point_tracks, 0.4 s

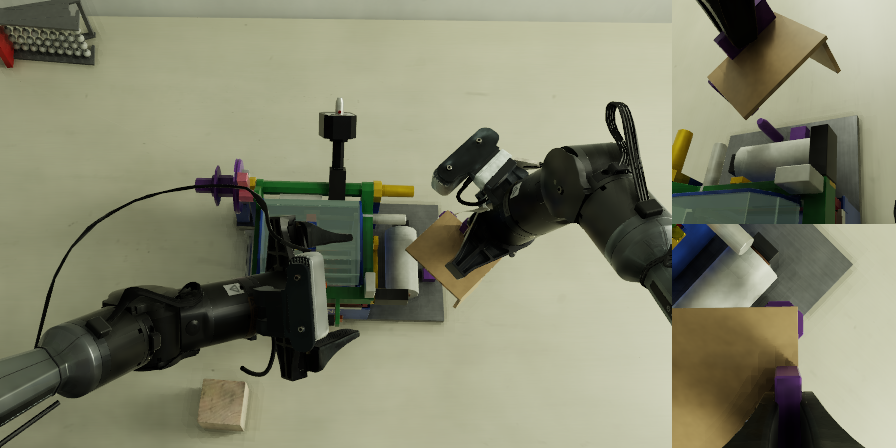R 161 11 783, -22 22 95, 72 -62 31, 10. L 6 67 732, 78 -11 62, 8 99 7, 99. Camera 849, 4 -42 -91
0: (529.6, 207.2, 0.669)
1: (469.5, 241.6, 0.778)
2: (486.7, 225.2, 0.787)
10: (244.1, 307.8, 0.657)
11: (345.6, 342.2, 0.736)
12: (337.1, 231.8, 0.727)

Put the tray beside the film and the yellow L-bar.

0: (522.5, 210.9, 0.681)
1: (466.5, 242.1, 0.791)
2: (477.9, 231.4, 0.798)
10: (244.1, 307.8, 0.657)
11: (345.7, 342.6, 0.736)
12: (337.1, 231.1, 0.727)
